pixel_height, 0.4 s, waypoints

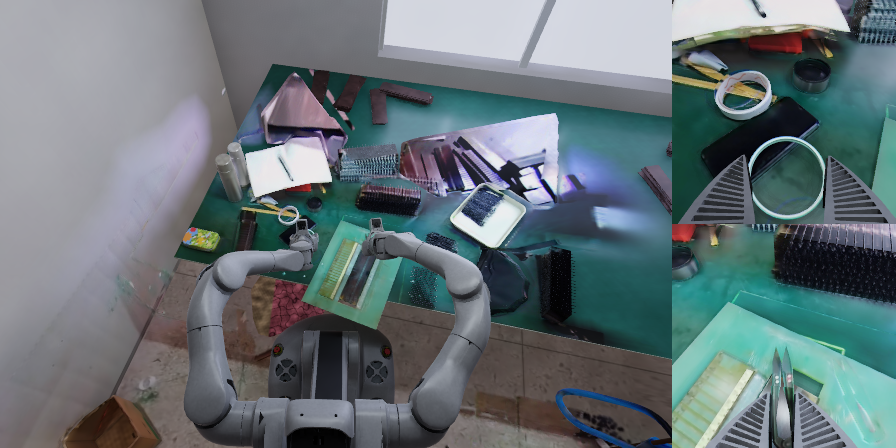R 130 1357 805, -6 86 50, 99 0 12, 21. L -132 1370 858, -5 74 67, 100 0 8, 78. Camera 1420, 0 83 56, 100 0 0

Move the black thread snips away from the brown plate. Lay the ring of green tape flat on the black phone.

R347251059499523499493 L298230042500523500490
